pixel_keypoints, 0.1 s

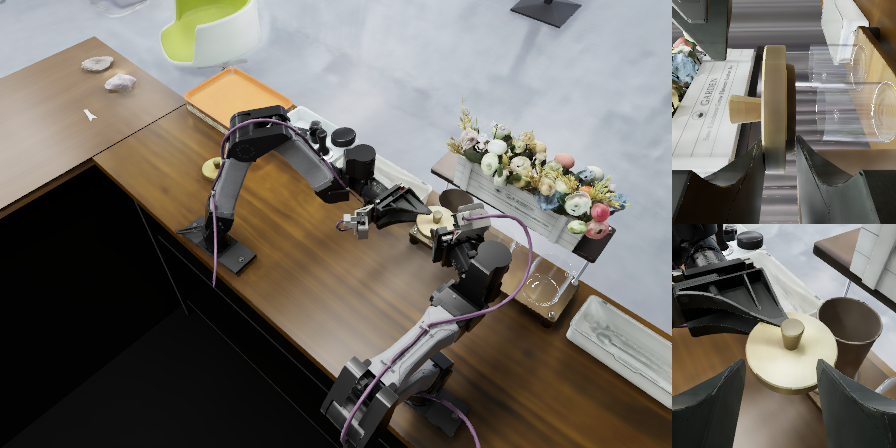R 226 11 1075, -23 -74 63, 97 -21 10, 49. L 201 -19 1177, 66 58 -47, 1 62 78, 20. Camera 1092, -1 -63 -78

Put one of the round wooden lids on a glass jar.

R624562537590501537620493537 L550444500587492493588483507
